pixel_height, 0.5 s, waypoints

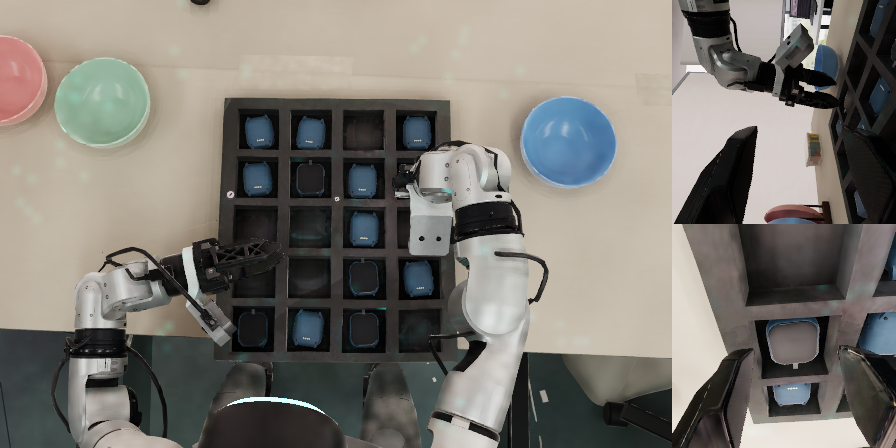R 114 925 261, -2 98 19, -100 -3 6, 49. L -73 853 159, 97 1 23, 0 100 -2, 50. Camera 987, 0 97 22, 100 0 0

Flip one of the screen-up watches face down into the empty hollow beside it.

R420182062504495496499 L274251137502500499499
